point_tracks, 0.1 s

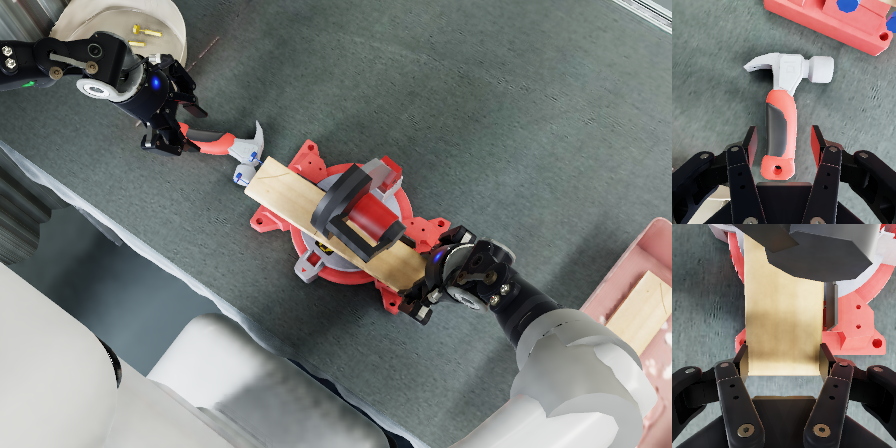R 114 75 1060, -28 9 95, 53 -82 23, 61. L -212 -142 1135, 42 33 85, -15 95 -29, 55. Camera 1102, 0 -29 -96
0: (452.9, 274.2, 0.946)
1: (402.1, 300.5, 1.051)
2: (430.6, 253.1, 1.070)
10: (146.0, 93.4, 1.033)
11: (191.2, 153.5, 1.124)
12: (201.2, 108.6, 1.145)

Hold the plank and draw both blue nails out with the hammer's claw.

0: (452.9, 274.0, 0.946)
1: (409.4, 288.3, 1.055)
2: (423.4, 264.9, 1.065)
10: (150.2, 96.2, 1.041)
11: (194.5, 156.0, 1.132)
12: (204.6, 110.8, 1.154)
